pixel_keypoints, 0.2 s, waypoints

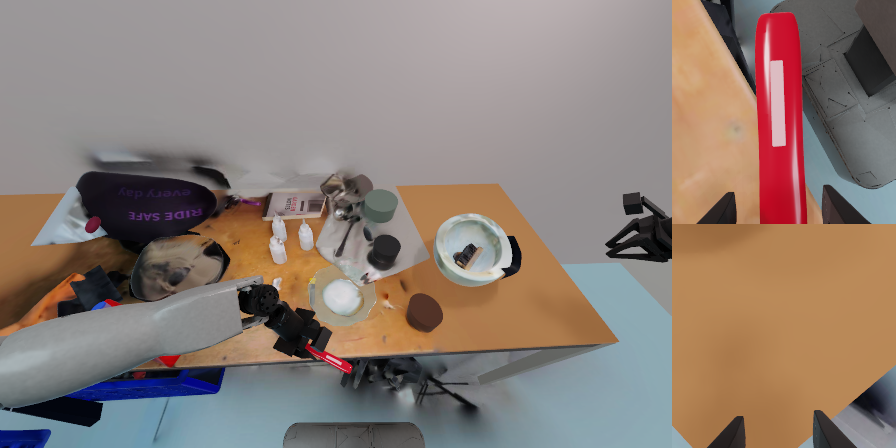R 636 57 540, -30 44 84, 62 -59 53, 28. L -50 305 578, 51 73 45, -45 68 -58, 37. Base. Head 0 48. Camera 657, 0 -66 -75

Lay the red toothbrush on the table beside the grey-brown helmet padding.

R856503501776550496776527504 L451647504476701508485672500 B500500500
